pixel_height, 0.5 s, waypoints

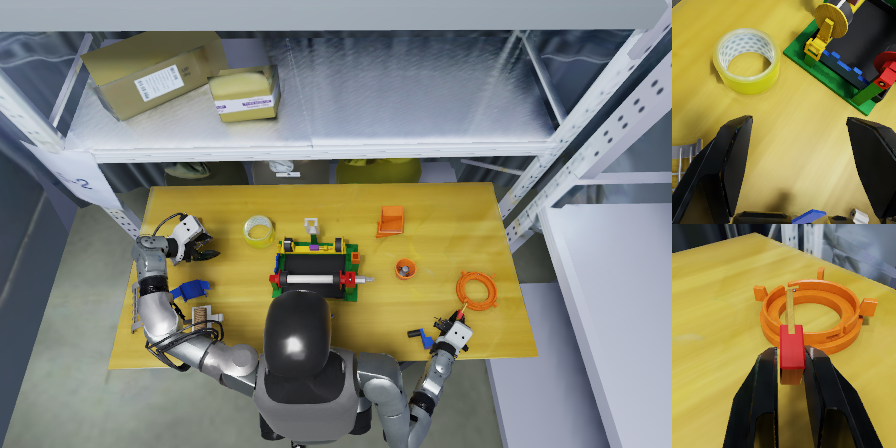R 367 1043 257, 50 22 84, 85 8 -53, 12. L -312 918 410, 64 67 37, 57 -10 -82, 55. Camera 1116, 2 89 46, 100 -2 0

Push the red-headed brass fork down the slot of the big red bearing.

R445308093523464480488 L212246198500500500499
